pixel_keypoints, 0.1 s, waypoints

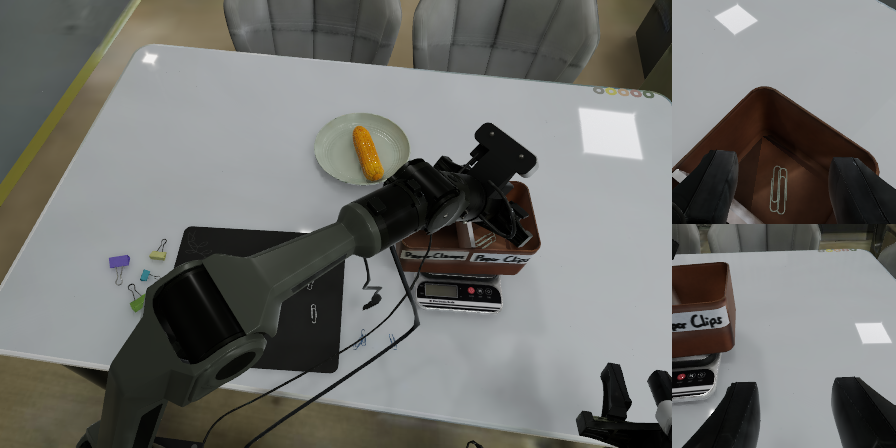R 352 184 540, 16 -63 76, 99 12 -11, 36. L 232 -35 659, 63 -2 77, 55 72 -43, 45. Camera 733, 0 -53 -85

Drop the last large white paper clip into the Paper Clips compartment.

R838879502771728502825740500 L624462503674487504645444501
